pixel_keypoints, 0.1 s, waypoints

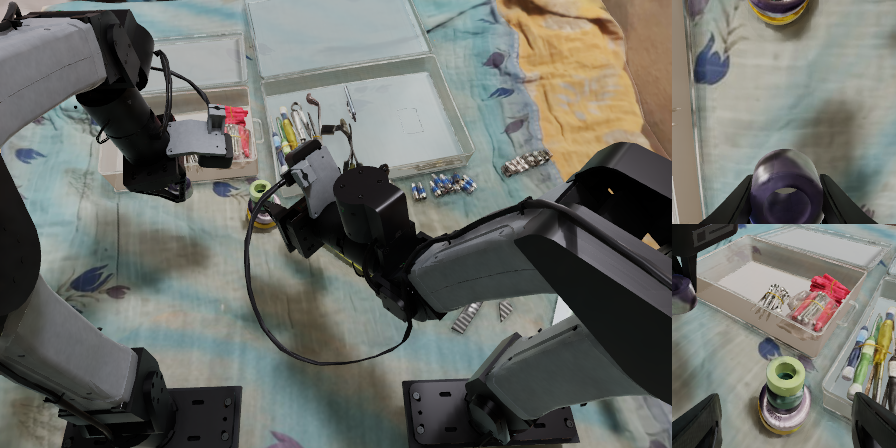R -68 -43 601, -68 -42 61, 71 -60 37, 64. L -226 -55 615, 8 46 89, 23 86 -46, 31. Camera 638, 2 -50 -87

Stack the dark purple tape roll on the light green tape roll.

R516524492435502507483449508 L320354475358445492356428469
